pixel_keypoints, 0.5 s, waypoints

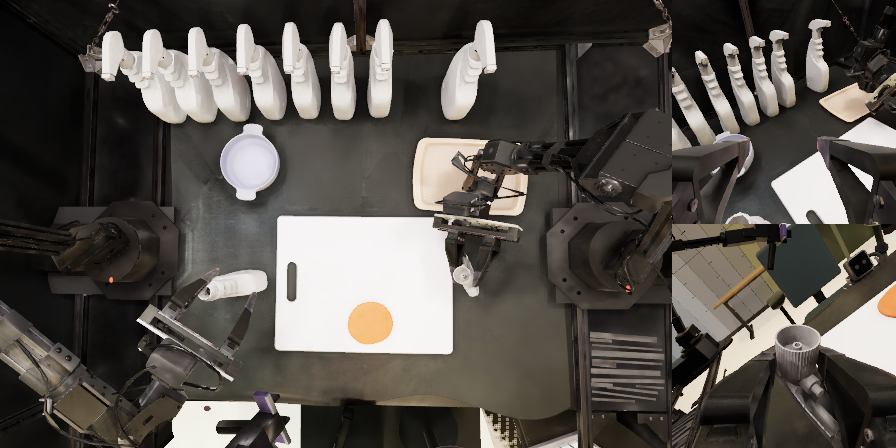R 232 97 735, -24 97 -8, -78 -14 61, 30. L -152 92 603, 52 -78 34, 83 56 2, 57. Camera 856, -7 -7 -100

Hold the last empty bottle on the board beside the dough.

R626479472613578471605576453 L269682562359650555333583561
